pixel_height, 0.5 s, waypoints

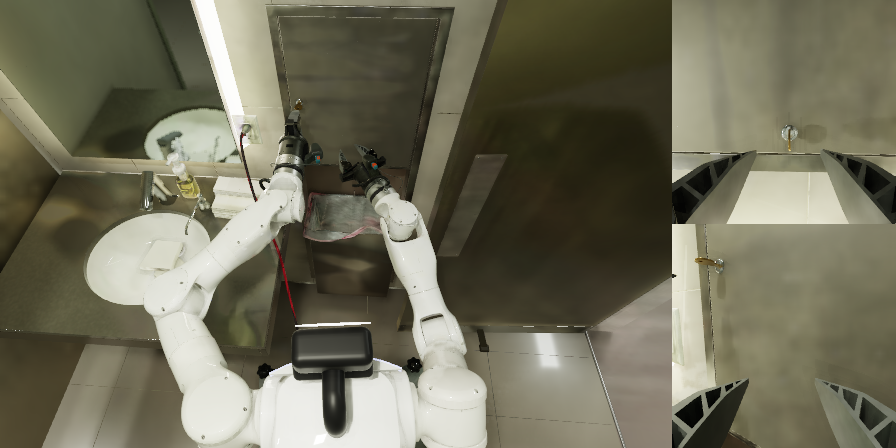R 24 856 846, -47 -5 88, 88 -1 47, 46. L -122 744 851, 7 -1 100, 2 100 1, 55. Camera 1101, -1 83 56, 100 2 0

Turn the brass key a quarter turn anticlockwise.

done
